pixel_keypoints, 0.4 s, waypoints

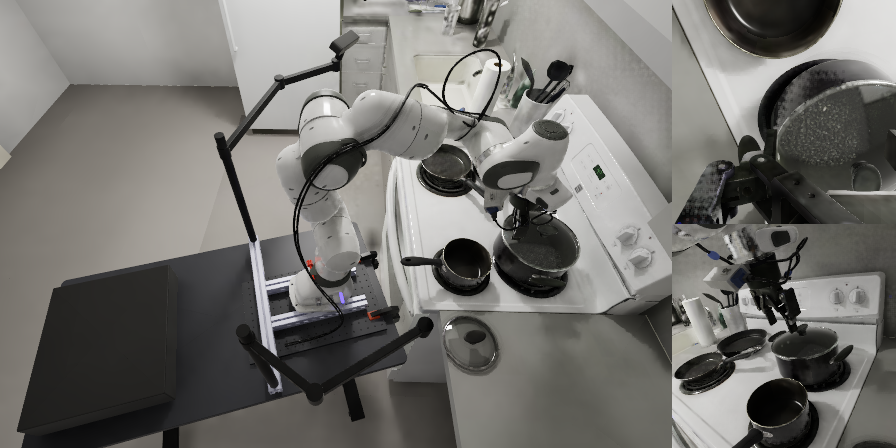R 503 7 977, 21 59 78, 27 -80 54, 78. Camera 1004, 0 -60 -80

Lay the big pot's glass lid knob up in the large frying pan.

R712454529706519520699474528
